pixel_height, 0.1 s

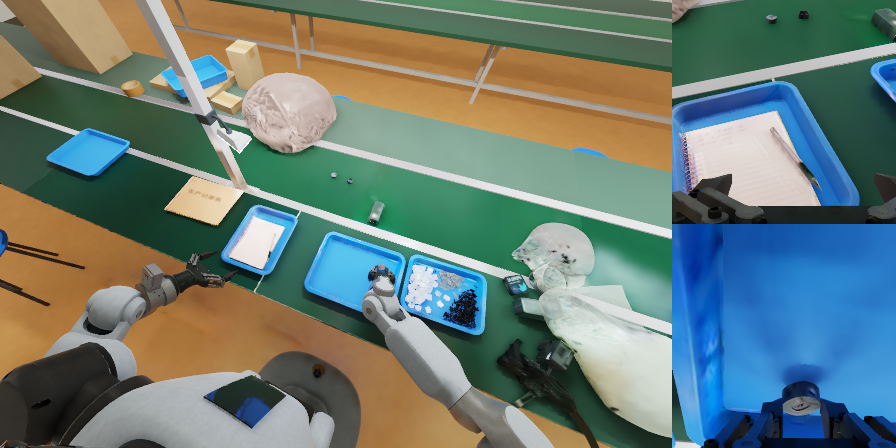R 159 899 342, 16 74 65, -97 1 23, 26. L -364 748 311, 49 58 65, 78 3 -62, 102. Camera 922, -1 86 51, 100 2 0

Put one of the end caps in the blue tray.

R380268019500499501515
